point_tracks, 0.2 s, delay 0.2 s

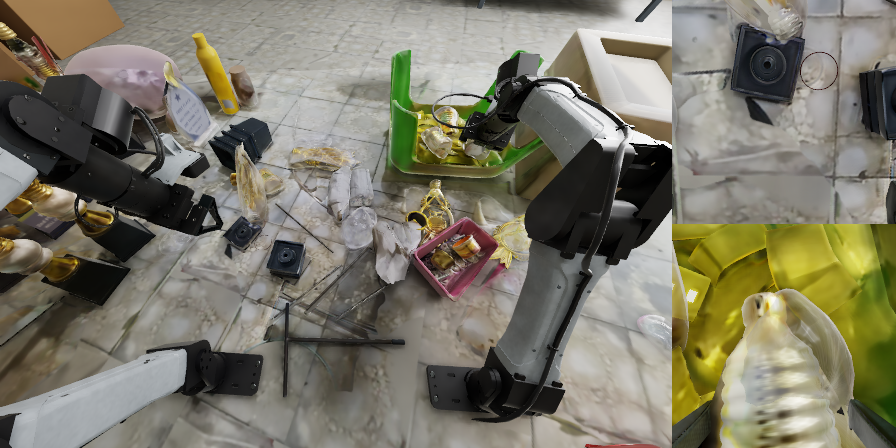R 400 -236 622, 24 -3 97, 90 38 -21, 60. L -268 -14 411, 11 28 95, 95 25 -18, 97. Camera 541, -2 -50 -87
0: (495.9, 123.8, 0.506)
1: (461.8, 137.2, 0.631)
2: (491.0, 145.6, 0.613)
10: (130.0, 189.1, 0.297)
11: (220.7, 224.7, 0.400)
12: (168.8, 209.2, 0.422)

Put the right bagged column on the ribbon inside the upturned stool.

0: (494.7, 125.4, 0.511)
1: (462.9, 138.5, 0.635)
2: (490.5, 146.4, 0.617)
10: (130.1, 189.1, 0.297)
11: (220.9, 224.7, 0.400)
12: (168.8, 209.2, 0.422)
